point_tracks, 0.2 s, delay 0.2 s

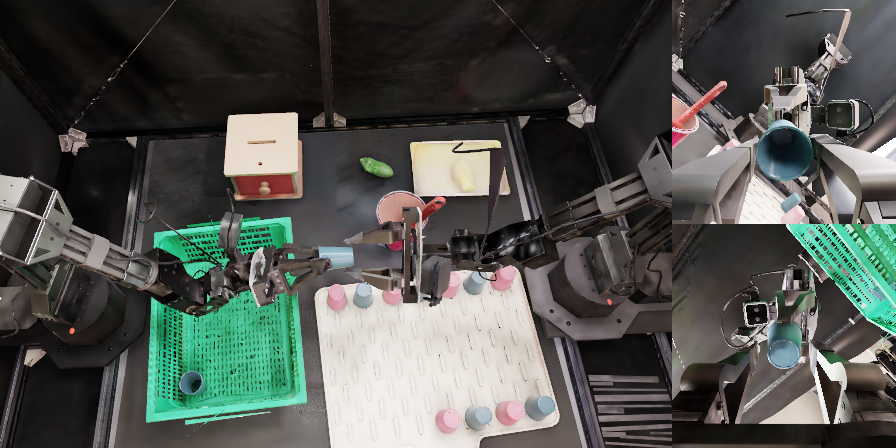R 24 52 805, -100 3 1, 3 95 32, 46. L -19 54 803, 96 -28 -7, 3 32 -95, 37. Camera 968, -2 -44 -90
0: (427.3, 254.2, 0.803)
1: (350.8, 237.1, 0.794)
2: (351.8, 275.7, 0.815)
10: (251.9, 278.9, 0.811)
11: (324.1, 265.6, 0.776)
12: (323.9, 251.4, 0.830)

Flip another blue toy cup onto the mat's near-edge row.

0: (424.1, 254.4, 0.804)
1: (347.7, 244.0, 0.798)
2: (348.5, 269.7, 0.812)
10: (251.9, 278.9, 0.811)
11: (324.0, 265.1, 0.777)
12: (323.9, 251.9, 0.828)
